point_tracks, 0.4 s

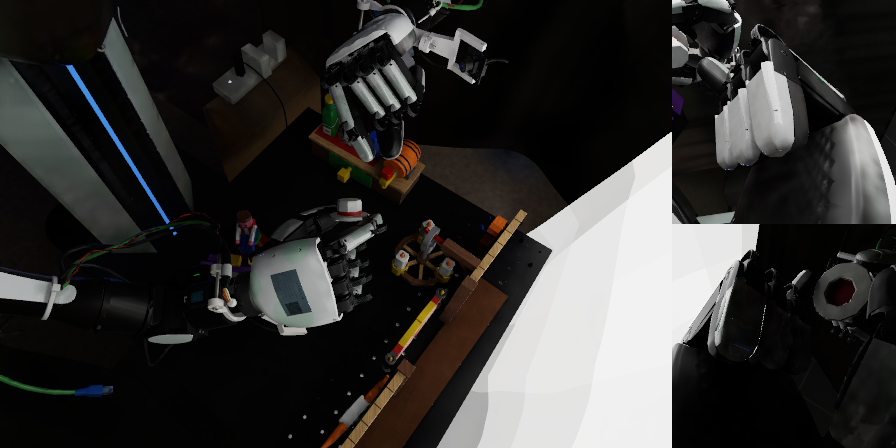R 19 -4 553, 44 -84 33, -75 -14 65, 44, tips 38 106 71, 39 37 77, 24 75 5, 40 72 -8, 55 71 -20. L 51 -88 547, -13 95 29, -53 18 -83, 39, tips 17 -105 82, 17 -39 84, 14 -73 18, 31 -74 7, 48 -74 -3. Camera 665, 0 -48 -88
0: (306.3, 310.2, 0.513)
1: (373.5, 224.0, 0.532)
2: (332.0, 217.0, 0.574)
3: (0.038, 0.106, 0.071)
4: (0.039, 0.037, 0.077)
5: (0.024, 0.075, 0.005)
6: (0.040, 0.072, -0.008)
7: (0.055, 0.071, -0.020)
10: (395.8, 42.2, 0.512)
11: (367.0, 150.8, 0.522)
12: (389.7, 148.5, 0.571)
13: (0.017, -0.105, 0.082)
14: (0.017, -0.039, 0.084)
15: (0.014, -0.073, 0.018)
16: (0.031, -0.074, 0.007)
17: (0.048, -0.074, -0.003)

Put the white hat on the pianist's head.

0: (306.4, 310.4, 0.512)
1: (358.9, 221.4, 0.545)
2: (345.9, 219.1, 0.558)
3: (0.038, 0.107, 0.071)
10: (388.7, 64.6, 0.514)
11: (353.3, 170.5, 0.518)
12: (376.3, 168.4, 0.573)
14: (0.017, -0.040, 0.084)
